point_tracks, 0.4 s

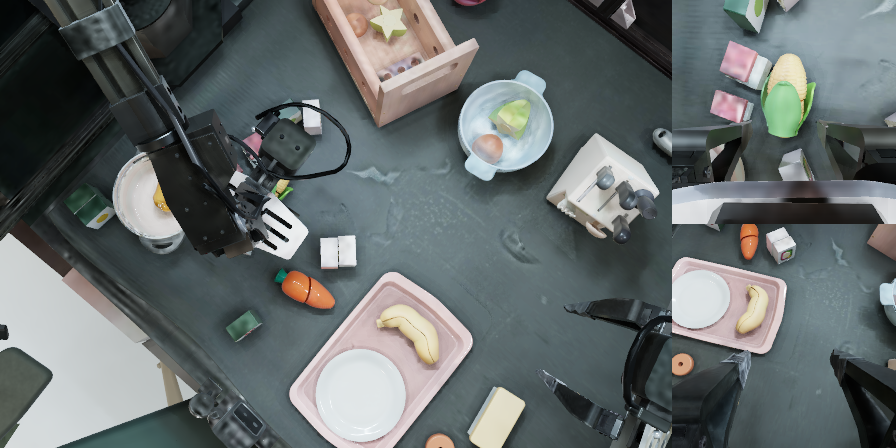R 220 116 529, -63 -23 75, 44 -89 10, 62. L -107 -28 713, 3 -17 99, 82 57 7, 62. Camera 731, -1 -13 -99
0: (699.7, 400.7, 0.439)
1: (544.2, 381.8, 0.525)
2: (578.0, 304.7, 0.533)
10: (235.5, 216.8, 0.594)
11: (280.7, 220.2, 0.716)
12: (229.1, 184.7, 0.710)

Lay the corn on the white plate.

0: (699.6, 400.9, 0.439)
1: (544.1, 382.0, 0.524)
2: (578.0, 304.6, 0.533)
10: (240.3, 212.1, 0.606)
11: (283.2, 215.0, 0.727)
12: (233.9, 182.1, 0.721)
